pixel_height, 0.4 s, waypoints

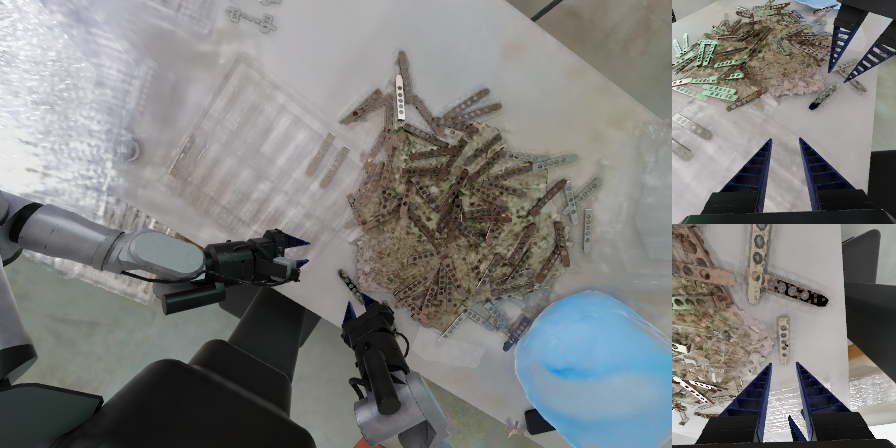R 56 684 -317, -10 98 14, -80 0 -60, 37. L -69 681 -191, 77 64 -7, -9 0 -100, 42. Camera 756, 0 98 -18, 100 0 0

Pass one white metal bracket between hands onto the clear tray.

R355292020499500500499 L306252074500500500501
